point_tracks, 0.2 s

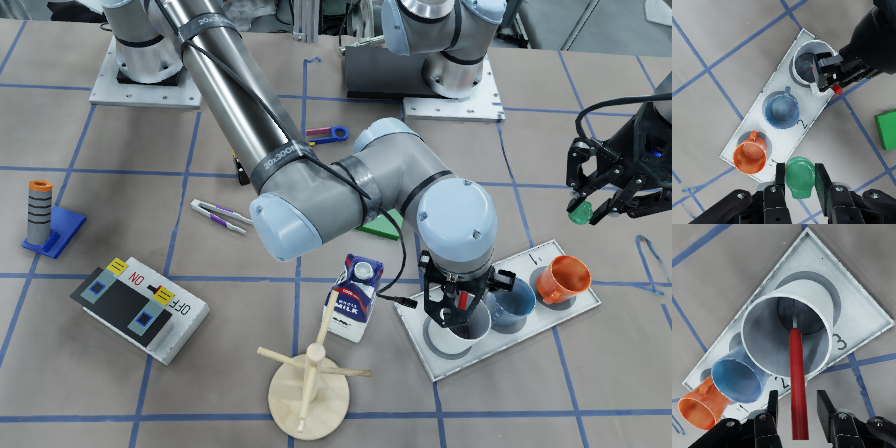R 213 94 711, 30 33 90, -90 -22 38, 36. L 331 -20 577, -8 51 86, -84 -49 21, 27. Camera 772, 8 -51 -86
0: (463.5, 264.0, 0.603)
1: (484.4, 286.7, 0.700)
2: (449.3, 277.3, 0.722)
10: (650.2, 149.2, 0.474)
11: (569.6, 199.9, 0.582)
12: (604.1, 217.3, 0.572)

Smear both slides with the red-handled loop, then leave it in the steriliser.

0: (463.3, 264.6, 0.605)
1: (483.8, 287.1, 0.702)
2: (449.1, 277.7, 0.723)
10: (650.1, 149.2, 0.474)
11: (579.3, 204.9, 0.579)
12: (594.0, 212.3, 0.575)
